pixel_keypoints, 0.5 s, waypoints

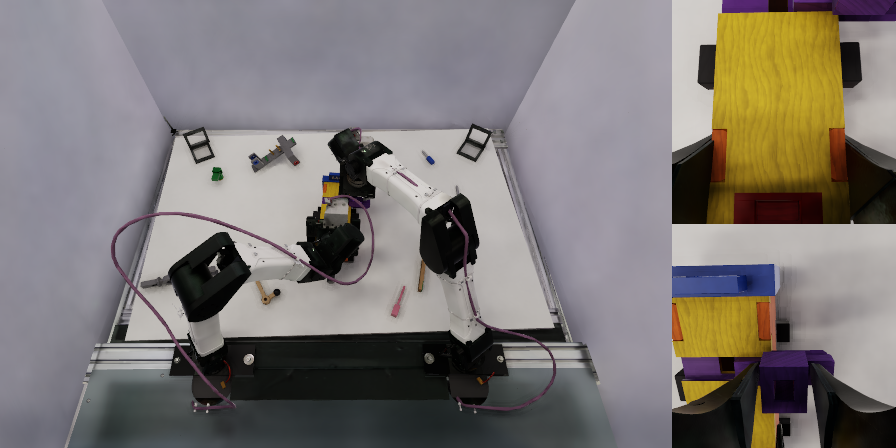R 57 -83 1045, 3 3 100, 100 5 -3, 43. L -5 31 1031, 6 -48 87, 100 6 -4, 84. Camera 961, -1 -51 -86

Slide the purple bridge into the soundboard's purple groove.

R516445497506452498525454498 L495553499510518500486515499
